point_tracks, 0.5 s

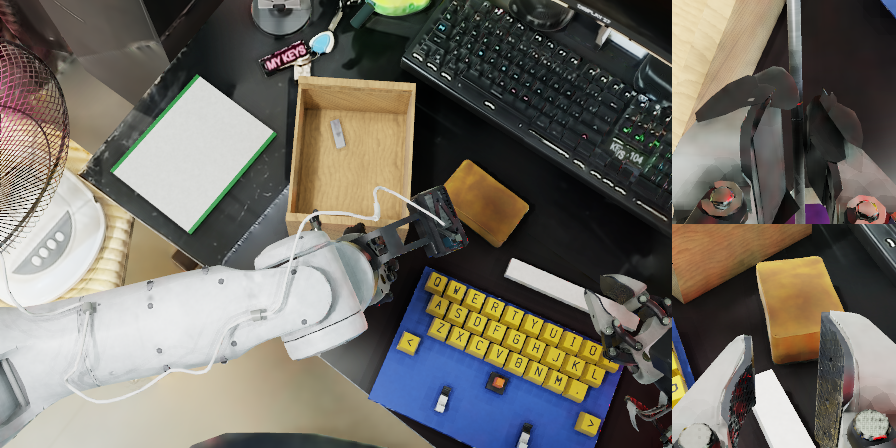R 300 74 954, -65 -73 24, 76 -62 17, 22. L 56 40 983, 33 -10 94, 40 92 -5, 3. Camera 1079, 0 -26 -97
0: (677.0, 369.3, 0.925)
1: (585.8, 300.4, 0.950)
2: (612.0, 276.9, 0.957)
10: (351.6, 273.8, 0.871)
11: (387.9, 267.1, 0.983)
12: (379.9, 249.0, 0.984)

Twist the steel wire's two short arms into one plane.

0: (631.9, 349.7, 0.904)
1: (528.7, 297.1, 0.939)
2: (550.4, 270.6, 0.950)
10: (312.2, 290.6, 0.867)
11: (355.2, 268.1, 0.976)
12: (351.3, 251.7, 0.973)
